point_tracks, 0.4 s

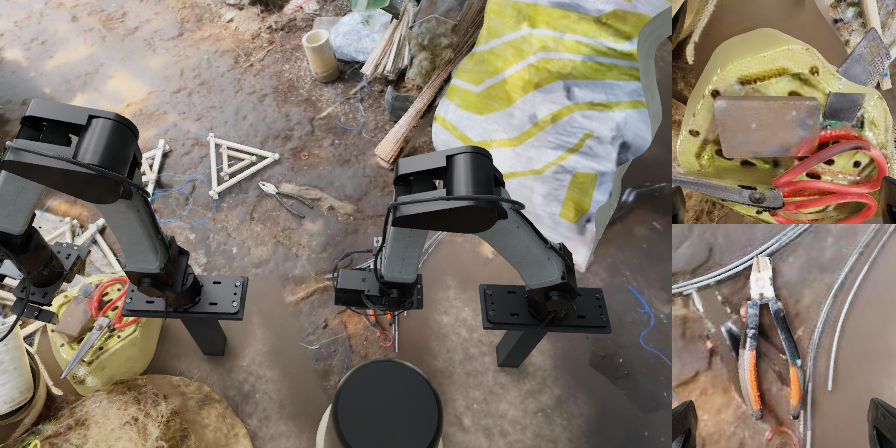R 103 135 1121, 3 8 100, 100 -1 -3, 85. L -485 128 985, -5 55 84, 24 -80 54, 96. Camera 1135, -2 -54 -84
0: (390.5, 293.1, 1.002)
1: (360.8, 290.6, 1.123)
2: (412.3, 290.3, 1.119)
10: (38.5, 263.1, 0.884)
11: (81.1, 268.2, 1.016)
12: (48.1, 325.2, 0.953)

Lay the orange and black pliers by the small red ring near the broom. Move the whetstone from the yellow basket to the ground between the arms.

0: (387.7, 297.4, 1.012)
1: (358.7, 292.9, 1.133)
2: (409.4, 292.6, 1.130)
10: (40.4, 263.2, 0.885)
11: (83.5, 268.8, 1.016)
12: (48.7, 325.6, 0.952)
